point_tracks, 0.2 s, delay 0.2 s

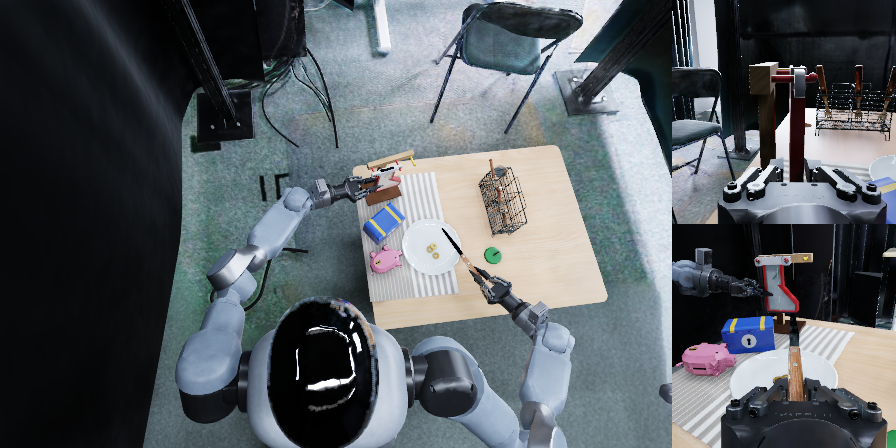R 436 147 1305, -57 -60 56, 81 -53 25, 17. L 146 -139 1391, 93 -24 29, 32 90 -29, 22. Camera 1393, 1 -31 -95
0: (503.9, 296.9, 1.238)
1: (469.3, 273.8, 1.300)
2: (477.9, 267.2, 1.310)
10: (346.6, 190.4, 1.357)
11: (381.6, 188.4, 1.385)
12: (377.2, 177.4, 1.397)

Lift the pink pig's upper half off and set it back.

0: (504.0, 296.8, 1.238)
1: (471.4, 272.2, 1.302)
2: (476.0, 268.6, 1.307)
10: (334.7, 195.7, 1.342)
11: (370.9, 195.8, 1.370)
12: (364.7, 180.3, 1.388)
